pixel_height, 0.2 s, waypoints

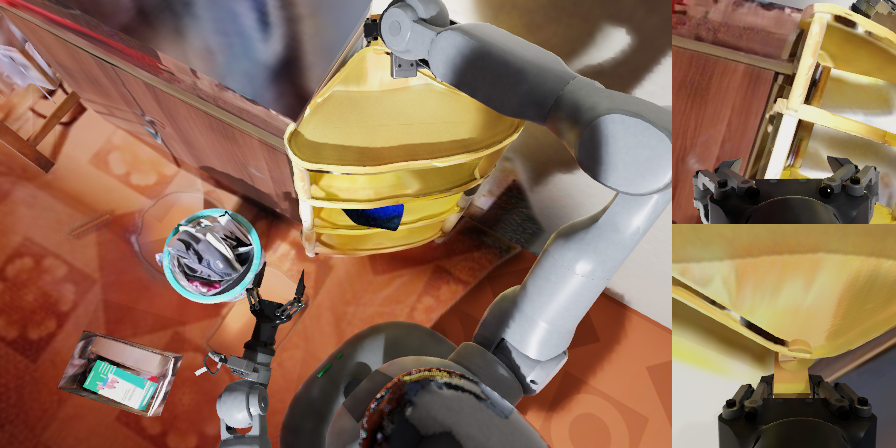R 88 814 685, -9 78 62, -99 -2 -13, 35. L -116 1057 247, 26 -4 97, 92 -31 -25, 95. Camera 1496, 0 95 31, 100 0 0

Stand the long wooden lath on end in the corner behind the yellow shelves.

R379033674500500500466 L284268439500500500501
